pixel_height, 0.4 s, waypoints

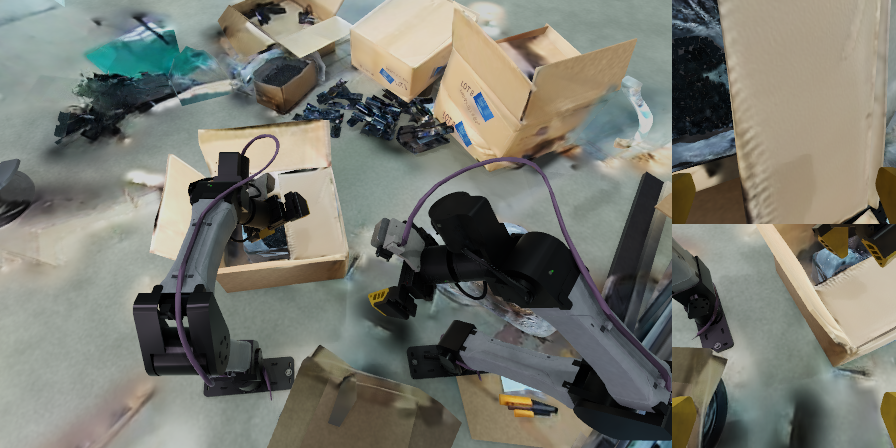R 75 557 247, -72 66 21, 29 2 96, 94. L -120 699 434, 50 81 32, 82 -55 13, 94. Camera 872, -1 85 52, 100 1 0

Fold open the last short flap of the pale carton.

R383271315500500500500 L305220155502498502500
